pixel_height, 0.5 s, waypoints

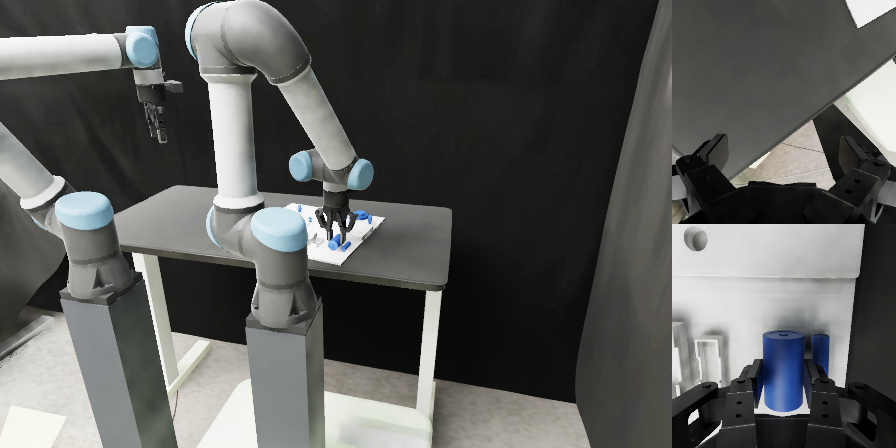R -2 545 1208, 0 100 0, 91 0 -40, 31. L -531 258 1304, -1 100 3, 56 3 -83, 85. Camera 585, 0 38 92, 100 1 0

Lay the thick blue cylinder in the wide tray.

R336233054500500500469 L159138326
